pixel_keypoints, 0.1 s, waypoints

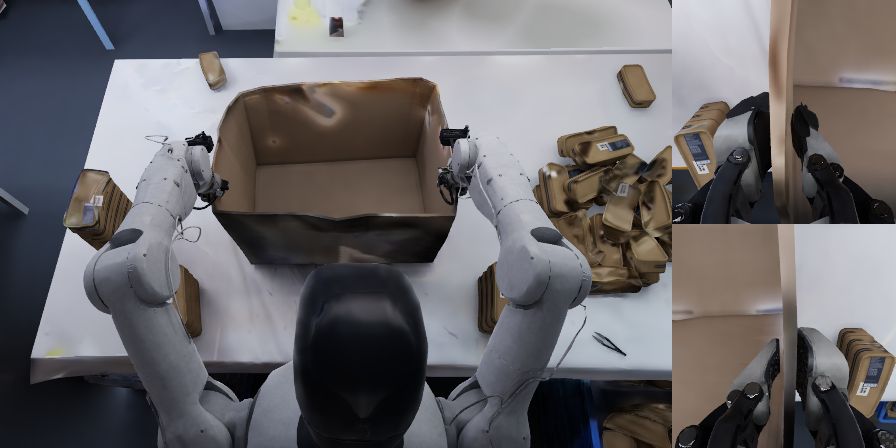R 306 -100 1161, 2 14 99, 100 1 -3, 10. L -316 -85 1169, 2 14 99, 99 -10 -1, 11. Camera 1351, 0 -44 -90

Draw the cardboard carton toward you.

R633471458615484462624485462 L363480458383491463375492463
